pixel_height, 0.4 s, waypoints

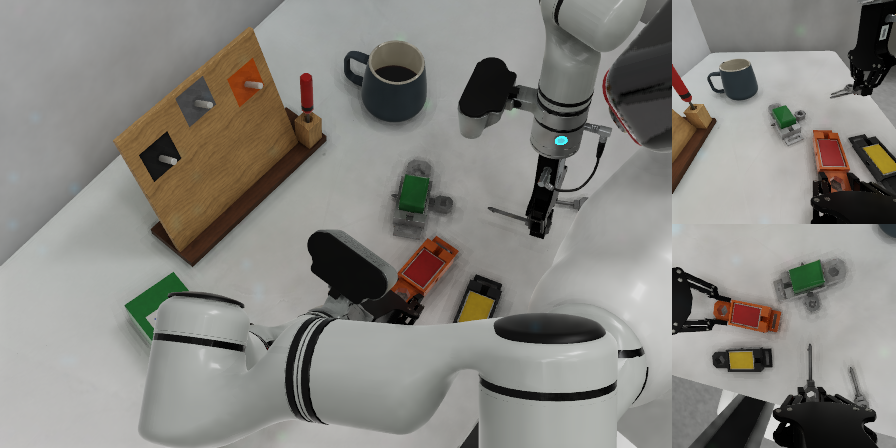R 255 1011 580, 6 98 -18, 43 14 89, 20. L 81 1048 499, 44 71 55, 78 0 -63, 32. Camera 1079, 0 87 50, 100 0 0

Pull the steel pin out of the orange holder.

R562194060501491501487 L403298020500501500489
